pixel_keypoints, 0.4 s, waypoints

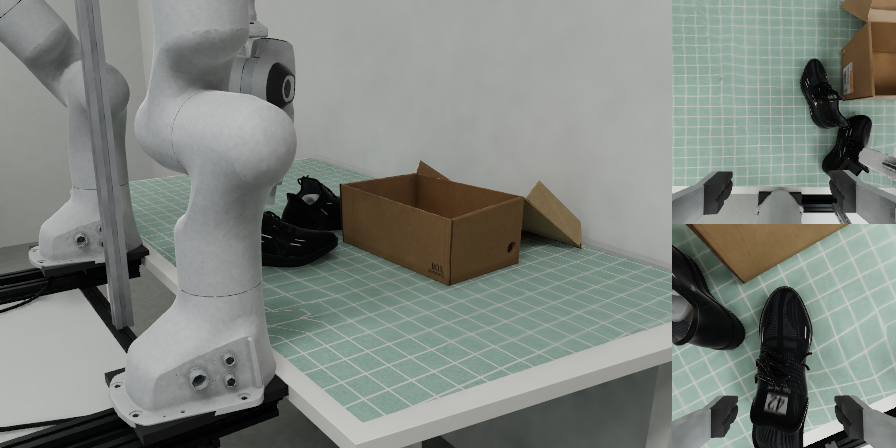R -132 -62 1249, -6 96 28, 16 29 -94, 78. L -219 -306 1445, 0 96 28, 58 23 -78, 78. Camera 454, 0 -96 -30

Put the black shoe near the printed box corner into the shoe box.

R427398513422476512425497514
